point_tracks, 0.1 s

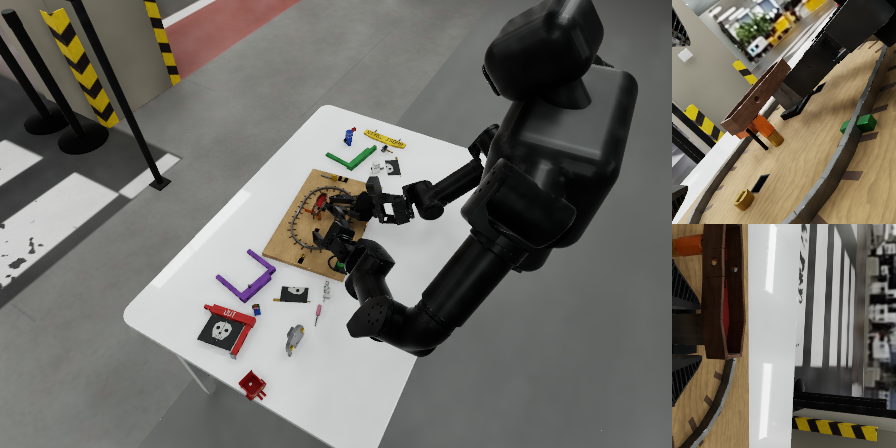R -23 -71 1396, -91 -11 41, 35 -72 59, 30. L -47 -15 1278, -41 -42 81, -48 85 20, 82. Camera 1082, 0 -63 -78
0: (361.9, 206.5, 1.348)
1: (326.4, 208.3, 1.382)
2: (331.8, 198.2, 1.411)
10: (336.9, 236.4, 1.181)
11: (313.3, 233.2, 1.288)
12: (328.9, 205.2, 1.268)

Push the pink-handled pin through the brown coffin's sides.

0: (369.7, 206.6, 1.337)
1: (333.8, 208.7, 1.371)
2: (339.0, 198.3, 1.401)
10: (337.9, 238.6, 1.154)
11: (316.9, 233.0, 1.259)
12: (323.7, 214.9, 1.247)
